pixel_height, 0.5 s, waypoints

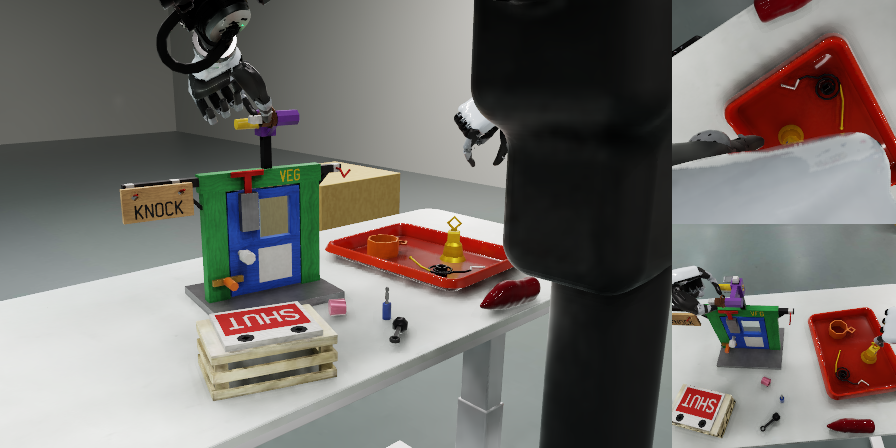R 270 178 1112, 0 100 0, -98 0 -18, 35, tips -29 103 192, -36 166 215, -42 112 160, -63 117 152, -84 123 145. L -113 77 936, 60 68 41, -52 -5 85, 37, tips 22 115 189, 23 188 198, 32 129 148, 54 134 141, 75 138 136. Camera 391, 0 25 97, 100 0 0

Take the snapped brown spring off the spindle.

R485164214500500500504t500500500i500499500 L265120308499501500463t500506500i501490500
